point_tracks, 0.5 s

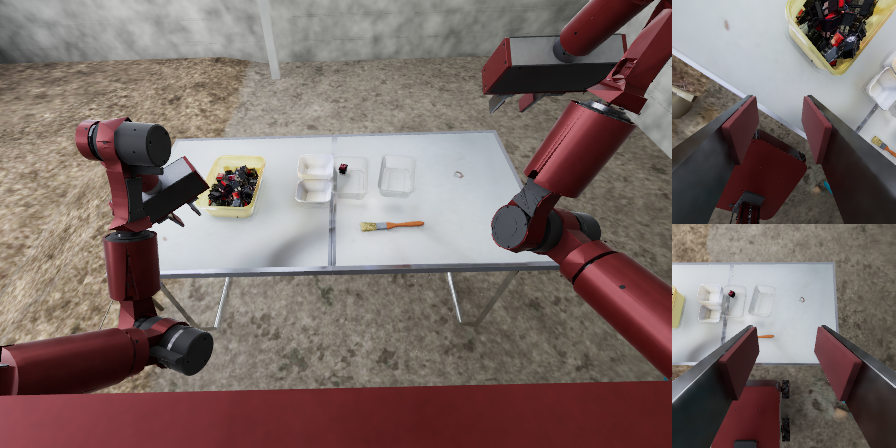R 309 -215 569, 2 11 99, 100 -2 -1, 47. L -339 -20 730, 2 35 94, 79 -58 20, 37. Base. Head 0 50. Camera 748, -2 -62 -78
0: (554.1, 61.8, 0.450)
1: (490.6, 103.8, 0.570)
2: (528.3, 102.7, 0.569)
10: (159.5, 192.1, 0.617)
11: (198.4, 208.2, 0.736)
12: (176.4, 222.6, 0.724)
base: (0.000, 0.000, 0.000)
head: (0.000, 0.869)

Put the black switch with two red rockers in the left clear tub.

0: (554.2, 61.7, 0.450)
1: (490.8, 103.7, 0.570)
2: (528.3, 102.7, 0.569)
10: (159.4, 192.2, 0.617)
11: (197.9, 208.4, 0.735)
12: (176.8, 222.3, 0.724)
base: (0.023, -0.005, 0.004)
head: (0.000, 0.867)
